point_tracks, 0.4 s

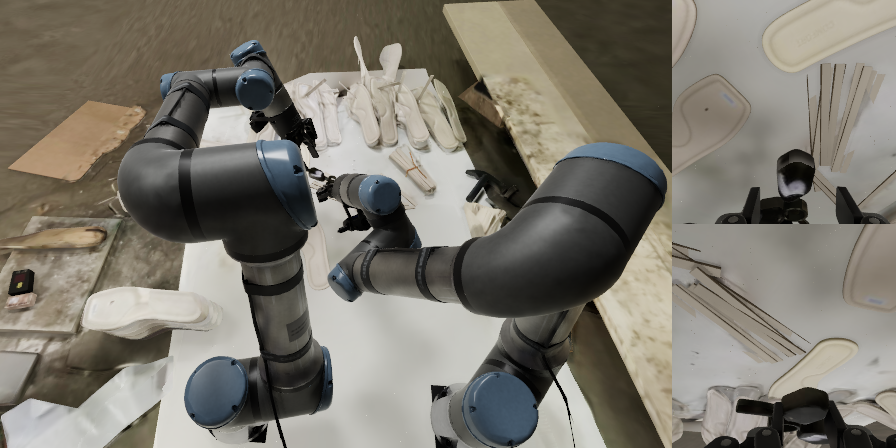R -12 -102 1009, -33 -15 93, -89 37 -26, 31. L -71 -170 1015, 41 67 62, 47 -74 49, 54. Camera 929, 1 -54 -84
0: (347.5, 189.2, 0.897)
1: (340.0, 183.2, 1.015)
2: (323.1, 189.7, 1.002)
10: (288.3, 125.0, 0.941)
11: (316.5, 152.9, 1.033)
12: (302.9, 170.8, 0.997)

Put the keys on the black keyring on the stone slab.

0: (347.6, 189.2, 0.897)
1: (336.7, 184.4, 1.012)
2: (326.4, 188.4, 1.004)
10: (295.6, 136.8, 0.962)
11: (322.7, 163.0, 1.054)
12: (309.7, 180.9, 1.018)
